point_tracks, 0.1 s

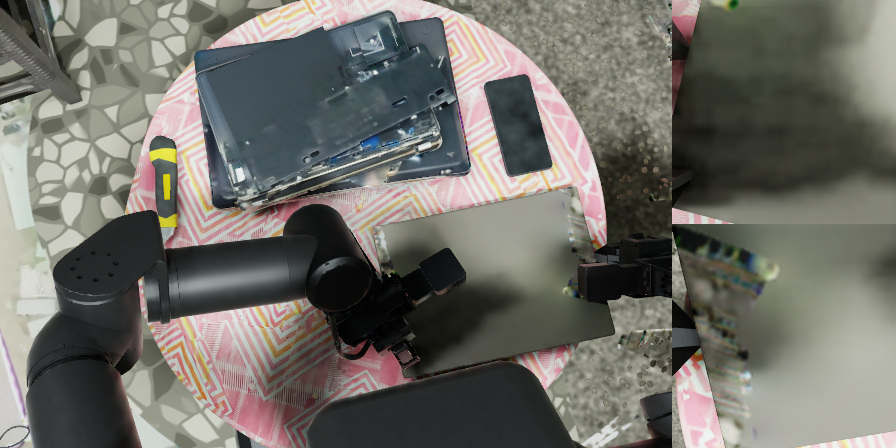R 406 49 1119, -21 -10 97, -7 -99 -11, 0. L 85 160 1103, 23 29 93, 48 79 -37, 79. Camera 1139, 0 -18 -98
0: (656.8, 269.3, 1.002)
1: (606.9, 263.5, 1.120)
2: (606.5, 250.4, 1.118)
10: (379.4, 317.6, 0.991)
11: (411.0, 360.7, 1.084)
12: (376.8, 304.2, 1.121)

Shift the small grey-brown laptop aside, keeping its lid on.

0: (642.3, 273.2, 0.999)
1: (589.0, 267.8, 1.115)
2: (588.5, 254.6, 1.112)
10: (392.7, 314.6, 0.980)
11: (428.1, 357.2, 1.071)
12: (393.7, 301.0, 1.109)
